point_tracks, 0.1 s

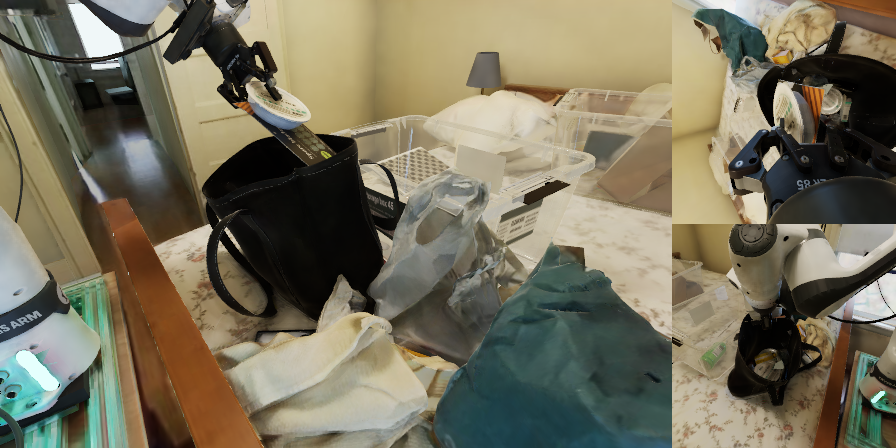R -136 -236 715, 58 81 8, -71 46 54, 54. Camera 532, -4 -87 -50
0: (231.0, 54.6, 0.706)
1: (279.1, 93.4, 0.695)
2: (256.6, 117.1, 0.735)

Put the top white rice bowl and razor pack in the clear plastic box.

0: (251.1, 14.0, 0.678)
1: (293.9, 61.6, 0.677)
2: (282.1, 74.3, 0.696)
